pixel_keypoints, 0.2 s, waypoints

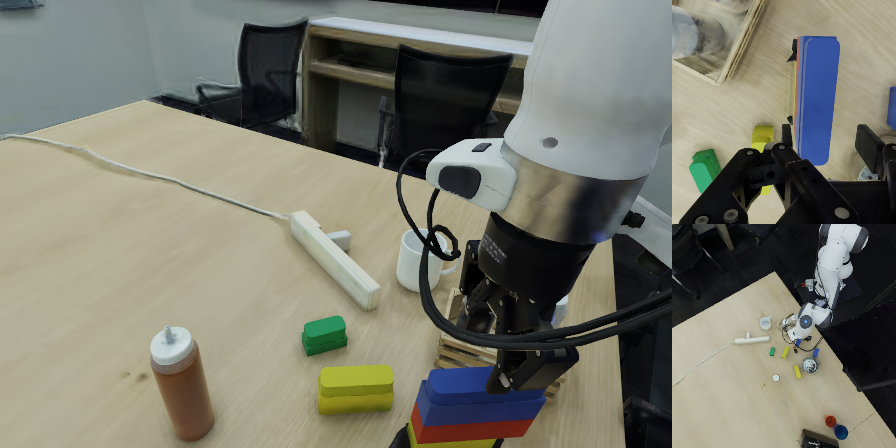R 146 131 379, -5 82 56, 11 57 -82, 56. Camera 485, 5 -82 -57

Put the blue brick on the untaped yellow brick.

R674608567626689548653782566
